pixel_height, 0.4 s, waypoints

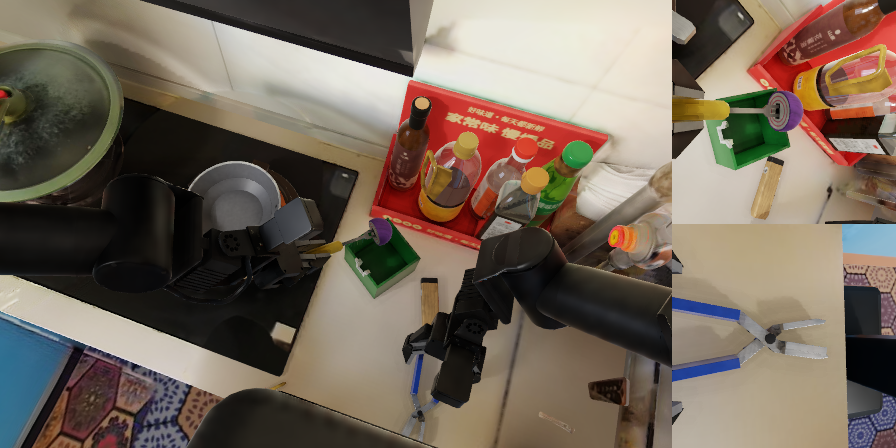R 169 867 88, -16 92 -35, -92 -2 38, 87. L -30 728 251, 60 73 31, 37 9 -93, 17. Camera 886, 0 93 38, 100 0 0

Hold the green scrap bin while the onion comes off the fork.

R442359056498504499503 L329279128493472490484
